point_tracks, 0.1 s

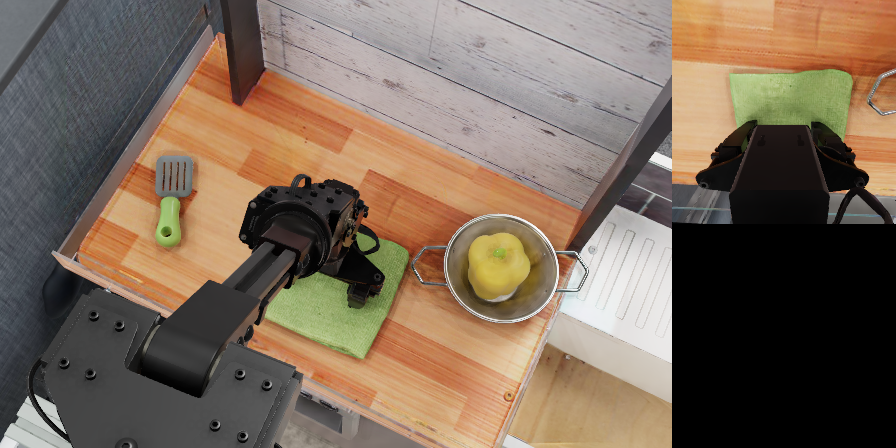R -9 47 782, -1 36 93, 93 36 -13, 50. Camera 766, 0 -36 -93
0: (325.2, 229.8, 0.670)
1: (288.3, 264.7, 0.787)
2: (364.0, 294.5, 0.778)

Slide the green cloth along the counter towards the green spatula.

0: (271.1, 203.8, 0.681)
1: (241.7, 243.7, 0.797)
2: (317.3, 271.5, 0.788)
